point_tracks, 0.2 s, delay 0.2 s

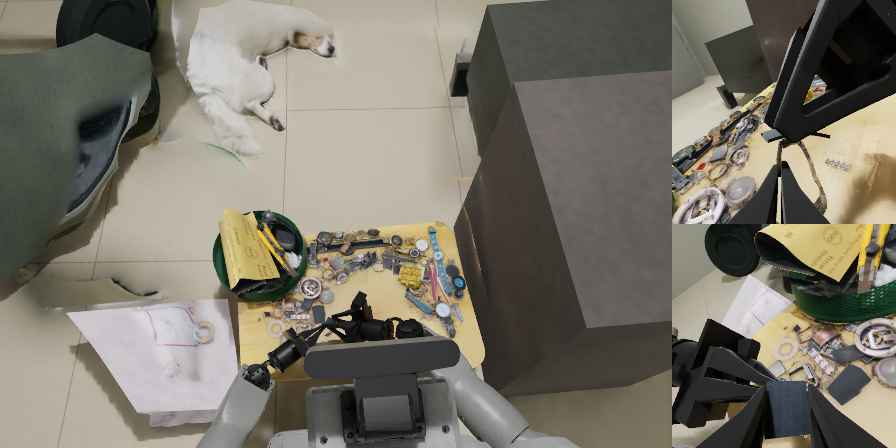R -7 253 1416, -89 -9 45, 43 -53 73, 28. L -35 270 1441, 78 -53 34, 58 81 -7, 2. Camera 1504, -1 -45 -89
0: (376.2, 331.0, 1.362)
1: (329.2, 328.7, 1.399)
2: (337.2, 316.4, 1.434)
10: (285.5, 355.2, 1.400)
11: (325.0, 330.7, 1.440)
12: (320.0, 323.7, 1.442)

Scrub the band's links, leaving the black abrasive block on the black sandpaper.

0: (379.8, 326.3, 1.356)
1: (335.7, 319.9, 1.407)
2: (339.2, 314.4, 1.421)
10: (287.5, 355.5, 1.395)
11: (327.0, 333.1, 1.444)
12: (322.9, 326.6, 1.446)
